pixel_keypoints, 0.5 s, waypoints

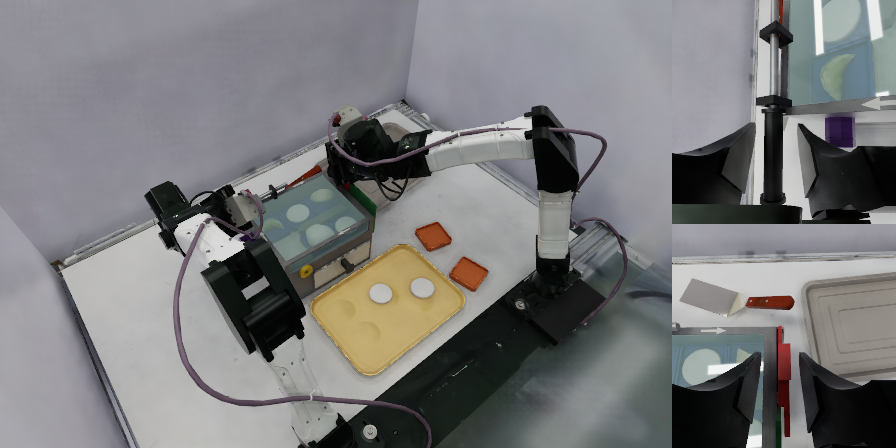R 5 -132 1043, -51 -27 81, 82 -43 37, 40. L -226 -28 985, 48 -33 81, 46 88 9, 46. Camera 903, 0 -65 -76

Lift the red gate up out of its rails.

R532431503494424503512411501 L360507498407497497394462498
